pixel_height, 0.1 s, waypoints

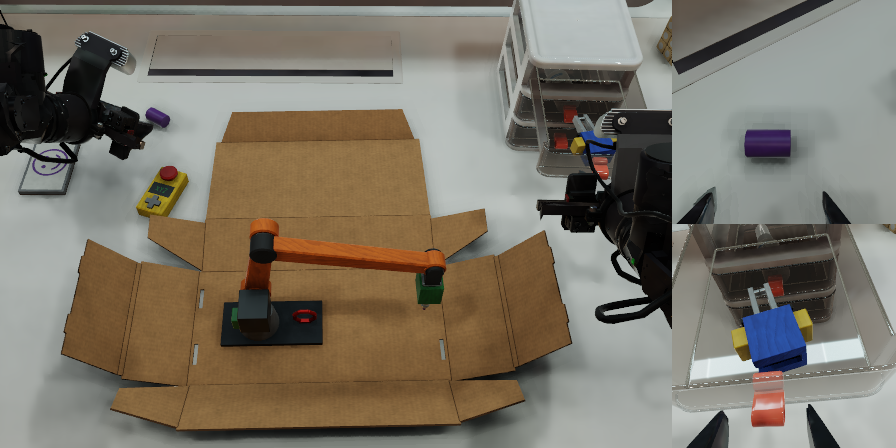R 285 570 458, 6 50 86, 100 0 -6, 39. L -277 652 628, 40 66 63, 84 0 -54, 53. Camera 698, 0 82 58, 100 0 0

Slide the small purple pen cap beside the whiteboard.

R615168162500499500503 L150118018500499501501
